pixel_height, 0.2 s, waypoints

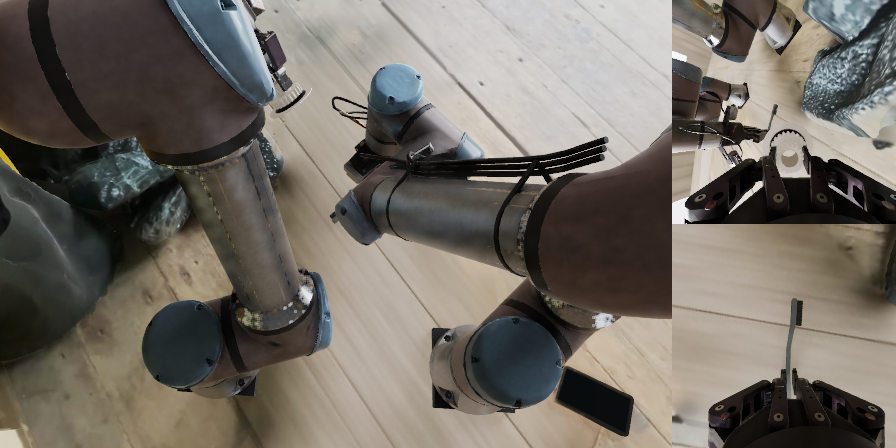R 74 842 397, 0 100 0, -70 0 72, 12. L -124 711 538, 51 71 -49, -62 70 35, 43. Camera 859, -2 94 34, 100 2 0

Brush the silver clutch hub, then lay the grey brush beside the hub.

R381177039500500500489 L279085147500500500460
